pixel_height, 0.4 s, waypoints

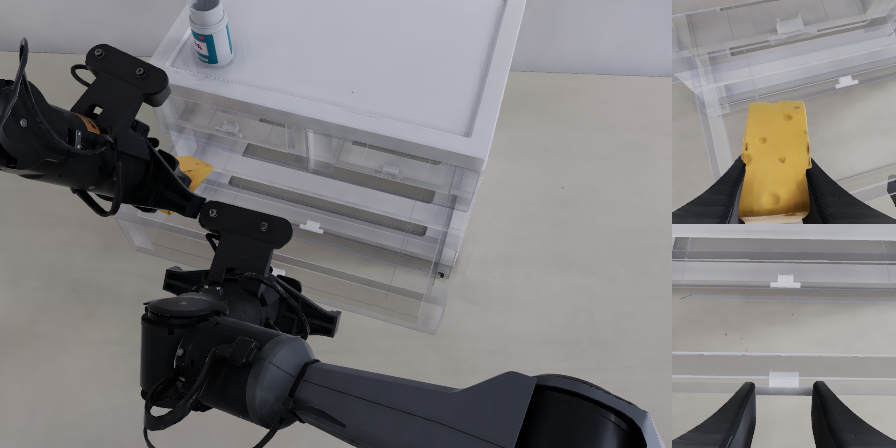R -65 597 303, 19 77 61, 96 0 -30, 29. L -164 518 379, 29 85 43, 84 -2 -54, 24. Camera 706, 0 85 53, 100 0 0

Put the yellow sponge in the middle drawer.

R263310109499500500489 L209185171503498500489
